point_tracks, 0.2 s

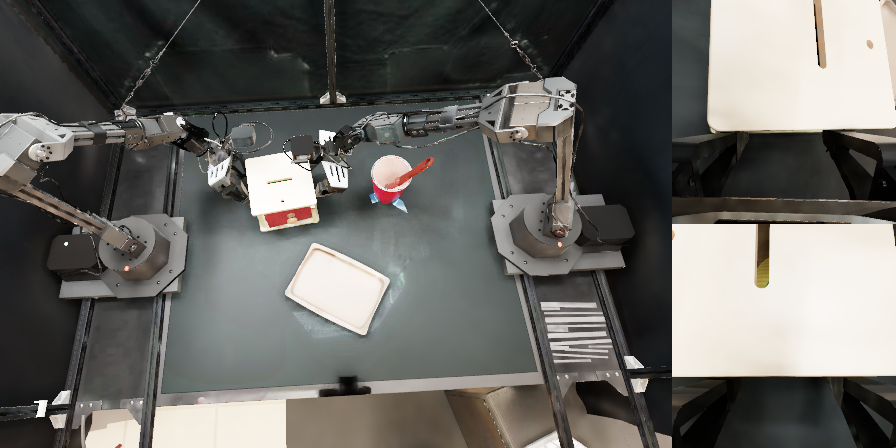R -54 -105 982, -51 41 76, -19 -91 36, 67. L -210 -81 965, 59 52 62, 13 69 -71, 67. Camera 926, -2 -37 -93
0: (339.2, 155.0, 0.891)
1: (317.0, 196.9, 0.966)
2: (311.1, 166.0, 0.998)
10: (210.6, 160.0, 0.891)
11: (249.0, 202.4, 0.934)
12: (249.8, 179.8, 0.996)

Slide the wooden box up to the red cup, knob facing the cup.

0: (341.5, 141.2, 0.895)
1: (320.3, 186.3, 0.964)
2: (310.8, 156.7, 0.996)
10: (221.3, 150.8, 0.886)
11: (264.7, 188.4, 0.933)
12: (260.6, 166.4, 0.993)
